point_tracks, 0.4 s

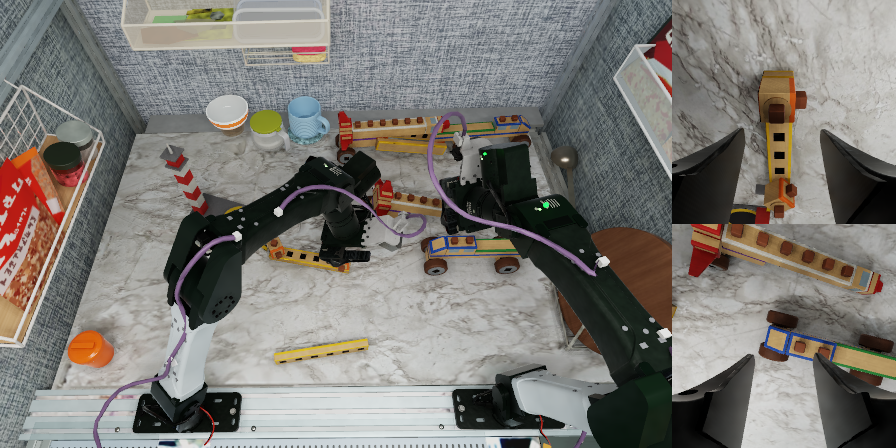R 233 -18 789, -18 -19 97, 96 -23 13, 49. L 10 58 881, 28 56 78, -19 83 -53, 61. Camera 859, -2 -54 -84
0: (490.3, 226.9, 0.674)
1: (440.0, 218.9, 0.785)
2: (473.2, 210.6, 0.794)
10: (324.0, 219.4, 0.787)
11: (337.3, 267.6, 0.859)
12: (344.2, 235.2, 0.902)

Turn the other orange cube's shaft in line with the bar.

0: (490.3, 227.0, 0.673)
1: (439.9, 219.1, 0.785)
2: (473.3, 210.7, 0.794)
10: (327.2, 228.7, 0.814)
11: (339.6, 274.5, 0.887)
12: (346.5, 242.5, 0.929)
